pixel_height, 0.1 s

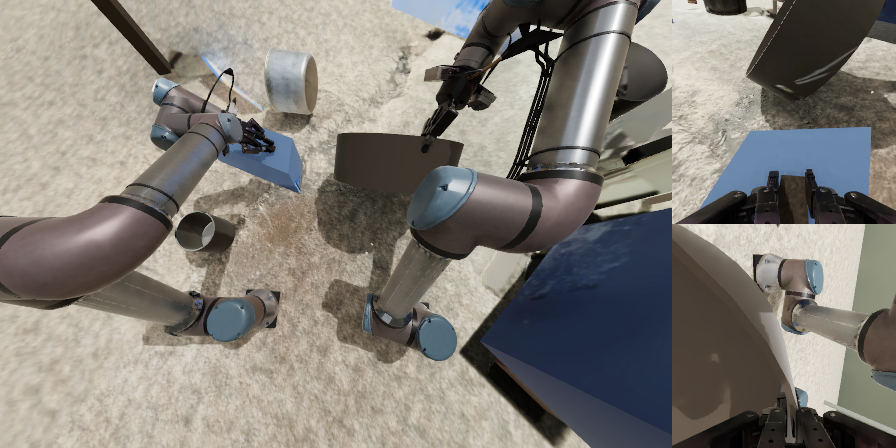R 212 441 324, -46 47 -76, -1 -85 -52, 6. L -277 616 473, 70 71 -4, -6 0 -100, 27. Camera 837, -4 97 26, 100 4 0

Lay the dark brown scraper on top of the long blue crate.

R422148392500500500494 L270146221500500500473
